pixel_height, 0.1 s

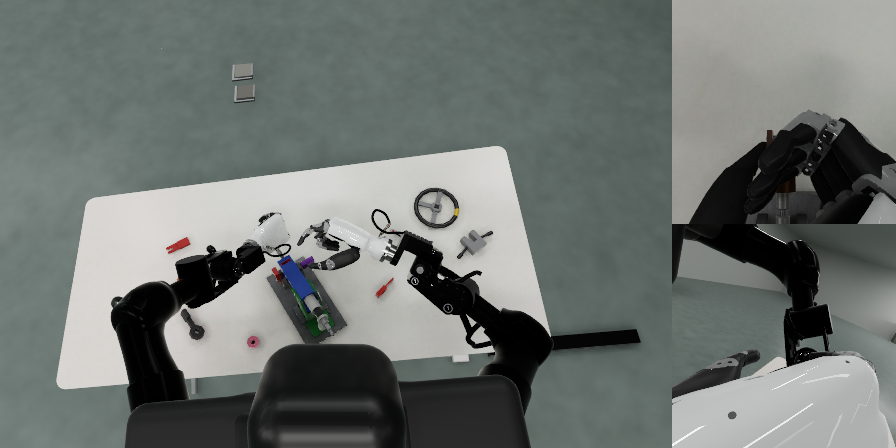R -78 891 336, -88 -5 -48, -43 -35 83, 43, tips -36 113 223, -29 172 204, -40 120 159, -60 125 150, -80 130 142. L -201 1161 488, -17 95 26, 85 1 53, 31, tips 36 120 224, 31 168 207, 41 123 159, 61 128 151, 82 135 145. Camera 1224, -1 91 41, 100 2 0

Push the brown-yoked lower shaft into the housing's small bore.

R305255333500500500502t500500500i500500500m500500500l500500500 L270239064500500500469t500500500
